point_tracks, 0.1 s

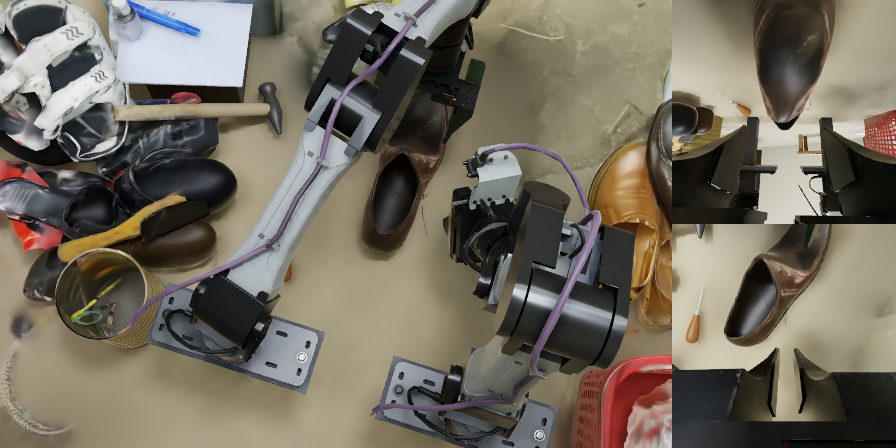R 164 -4 1152, -31 -49 81, 95 -19 25, 16. L 114 -144 1191, -11 55 83, 95 30 -7, 87. Camera 1239, 0 -25 -97
0: (495.8, 267.4, 1.055)
1: (442.9, 223.5, 1.148)
2: (467.1, 218.6, 1.157)
10: (433.3, 63.1, 1.092)
11: (452.1, 133.9, 1.187)
12: (380.1, 112.2, 1.195)

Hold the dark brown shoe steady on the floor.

0: (488.1, 267.4, 1.083)
1: (437.5, 224.6, 1.177)
2: (461.0, 220.0, 1.186)
10: (430.6, 77.2, 1.115)
11: (448.9, 145.7, 1.210)
12: (378.4, 124.1, 1.218)
